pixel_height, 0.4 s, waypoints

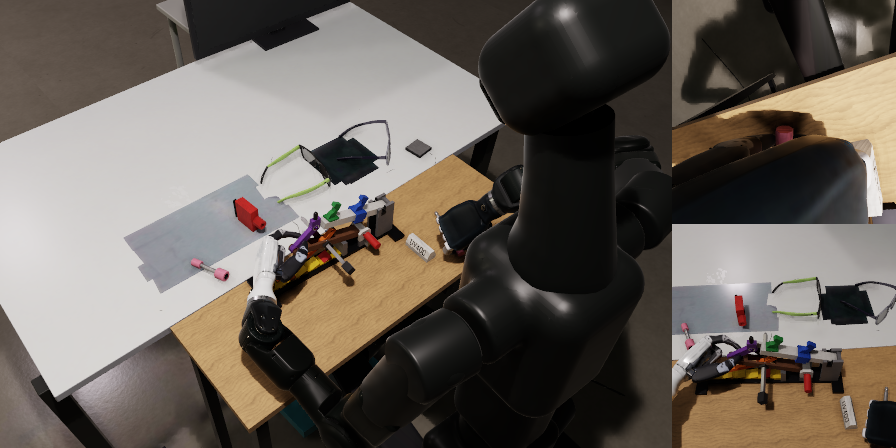R 266 1048 883, 14 99 8, -93 15 -32, 15, tips -31 89 169, -32 130 175, -33 99 117, -52 101 114, -69 103 109. L -62 950 830, 72 14 68, -64 -24 73, 9, tips -7 94 171, -7 129 182, 6 98 122, 25 101 123, 44 103 122. Camera 1054, 0 74 68, 100 0 0

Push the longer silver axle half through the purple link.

R462241049497500499485t500500500m500500500 L304240102501499496491t500500500i500500500
